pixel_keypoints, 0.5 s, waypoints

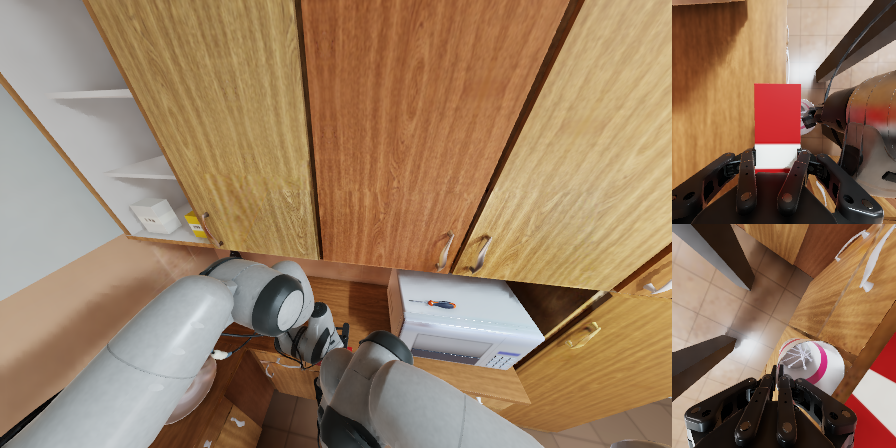R 20 768 853, 4 73 68, -31 -64 71, 7. L -22 589 858, 13 82 55, -17 57 -81, 56. Camera 1068, -2 -82 -57

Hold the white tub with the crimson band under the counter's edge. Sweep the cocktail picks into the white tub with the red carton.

R504758466504767473503760462 L485659524489688535491671510
